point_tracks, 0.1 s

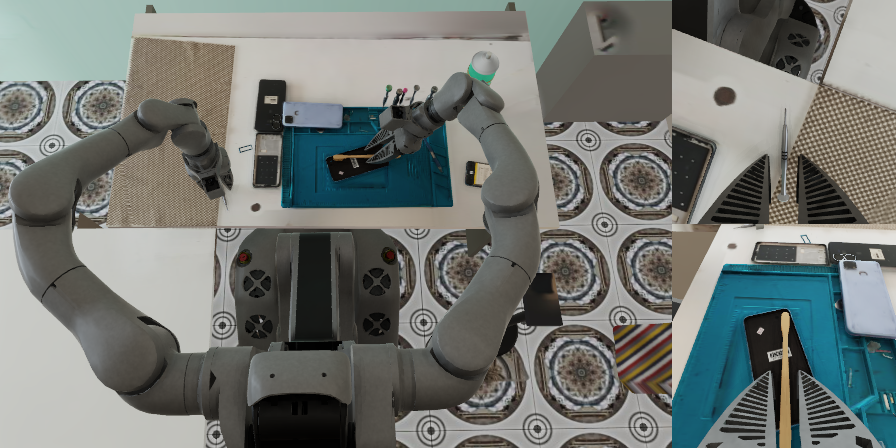R 95 -187 1337, -56 30 77, -8 -95 31, 27. L -306 -96 1318, -1 31 95, -94 33 -11, 32. Camera 1244, 1 -31 -95
0: (400.8, 135.1, 1.245)
1: (372.2, 162.7, 1.330)
2: (370.4, 146.7, 1.344)
10: (210.3, 169.0, 1.204)
11: (211.4, 190.8, 1.315)
12: (230.2, 184.6, 1.321)

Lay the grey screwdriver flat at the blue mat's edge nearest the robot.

0: (400.9, 135.0, 1.245)
1: (372.3, 162.8, 1.330)
2: (370.5, 146.6, 1.345)
10: (210.0, 169.2, 1.205)
11: (211.1, 190.9, 1.316)
12: (229.7, 184.7, 1.322)
